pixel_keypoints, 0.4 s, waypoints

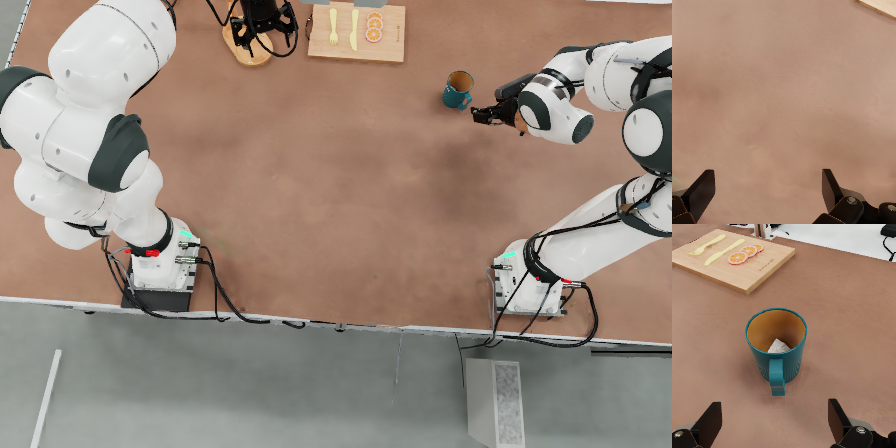R 444 -360 1242, -35 -41 84, 89 -44 15, 88. L -160 -423 1009, 5 41 91, 95 -29 8, 88. Camera 1204, 0 -29 -96

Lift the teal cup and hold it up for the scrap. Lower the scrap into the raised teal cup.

R679336492634337490666312493 L424177500457233500413252500
